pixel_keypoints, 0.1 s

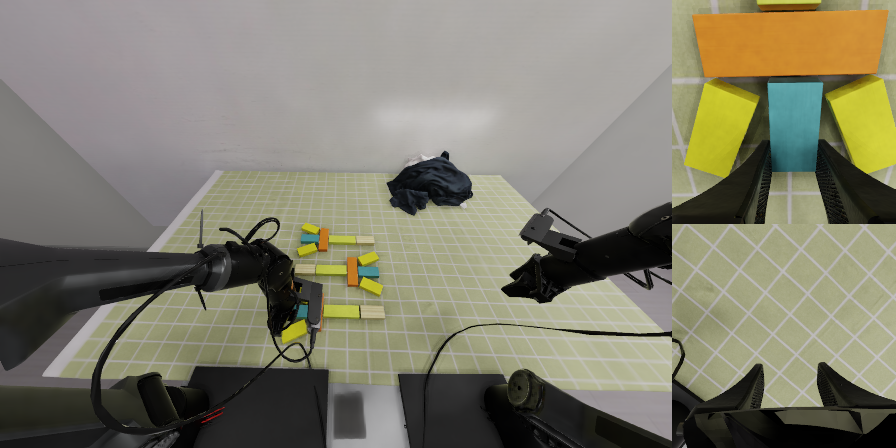R 391 130 413, -17 54 83, 76 -46 45, 45. L -115 214 468, -2 69 73, -4 73 -69, 29. Camera 504, 1 -68 -73

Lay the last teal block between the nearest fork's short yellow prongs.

R744559500671604496681574503 L445597500453635522455622479
